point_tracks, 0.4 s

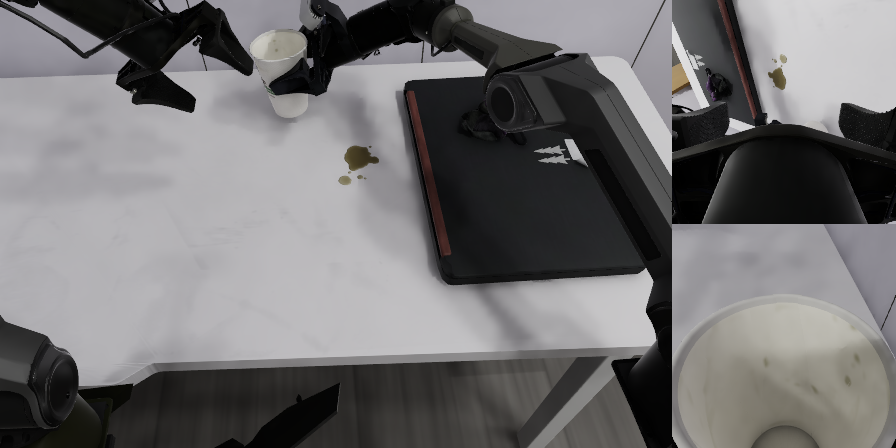R -86 -235 823, -89 26 39, 3 -79 61, 68. L -146 -170 644, 64 35 69, -77 29 57, 100. Camera 593, -2 -62 -79
0: (350.0, 40.6, 0.776)
1: (277.2, 89.5, 0.796)
2: (282.8, 54.0, 0.850)
10: (124.0, 22.3, 0.562)
11: (184.2, 103.5, 0.678)
12: (248.4, 60.0, 0.610)

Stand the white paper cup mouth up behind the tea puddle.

0: (348.5, 57.0, 0.804)
1: (276.6, 100.3, 0.825)
2: (282.9, 64.4, 0.874)
10: (124.0, 22.2, 0.562)
11: (184.3, 103.4, 0.678)
12: (248.4, 59.9, 0.610)
